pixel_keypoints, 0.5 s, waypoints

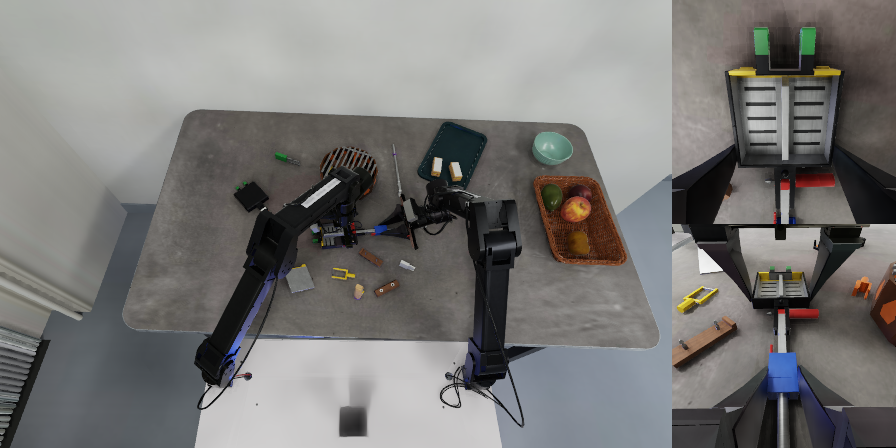R 140 15 1102, -89 32 34, -12 -86 49, 24. L 20 24 1086, -1 49 87, -12 -87 49, 76. Camera 979, 2 -49 -87

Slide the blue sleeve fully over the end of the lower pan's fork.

R576488498539514502537504492 L508481501506501492508526510
